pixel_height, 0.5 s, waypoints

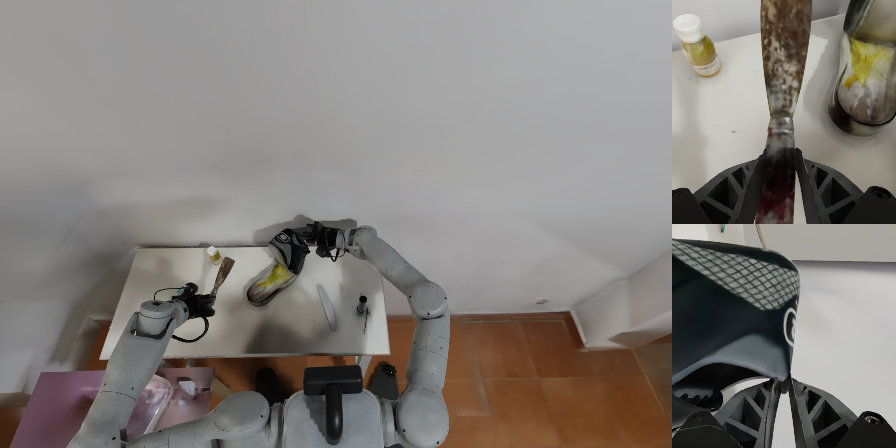R -132 1019 678, -98 7 21, -8 -100 -1, 8. L -397 1110 470, 26 76 60, 94 -5 -35, 23. Camera 1212, 2 82 57, 100 -2 0

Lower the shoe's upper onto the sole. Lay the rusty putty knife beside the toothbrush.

R268253193549498454492 L195309034470467511477
